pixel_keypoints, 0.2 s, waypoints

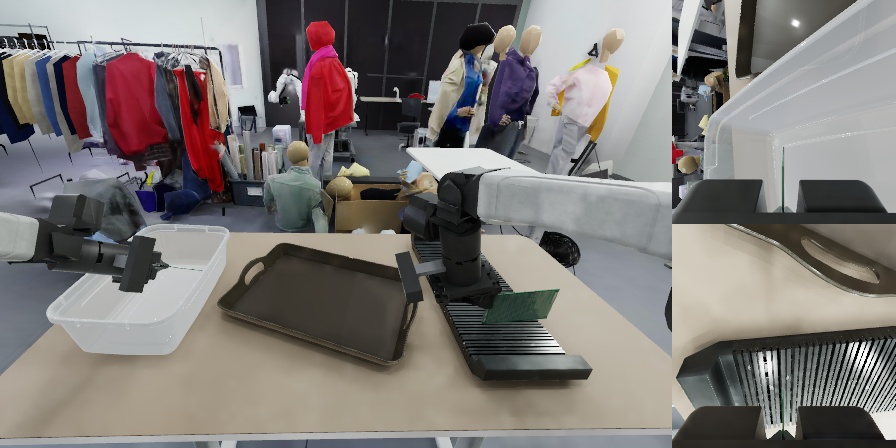R 272 142 544, 26 78 56, -2 -58 82, 1. L -376 90 660, 53 24 81, -14 97 -19, 1. Camera 477, 3 -89 -46

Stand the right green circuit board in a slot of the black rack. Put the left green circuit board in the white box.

R651546505653624508649614499 L263548499326566500328556498
